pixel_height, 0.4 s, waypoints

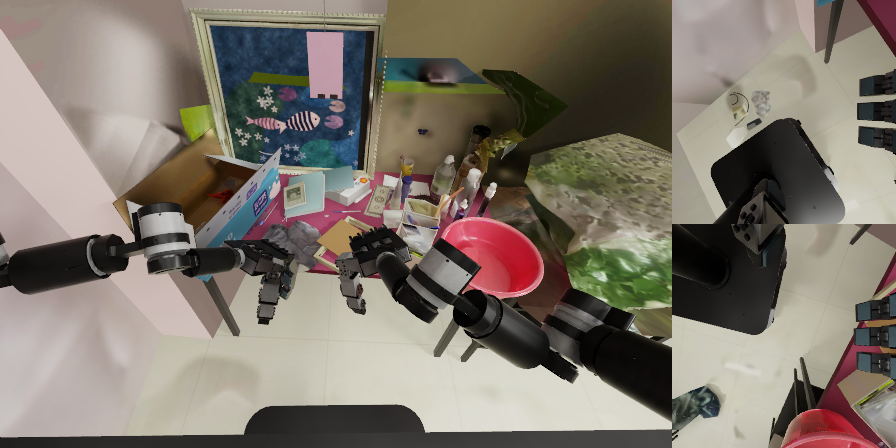R 78 663 387, 21 86 -47, -50 -32 -81, 114, tips -111 -40 144, -161 -173 131, -135 -195 131, -109 -213 123. L -169 697 372, -28 74 -62, -22 58 79, 114, tips -111 42 144, -161 175 130, -136 197 129, -109 216 121. Base. Camera 842, 0 74 68, 100 0 0

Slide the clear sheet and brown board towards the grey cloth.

R369294178500500500500t500500500i500500500m500500500r500500500 L265307144500500500500t500499500i500500500m500500500r500500500 B521502498
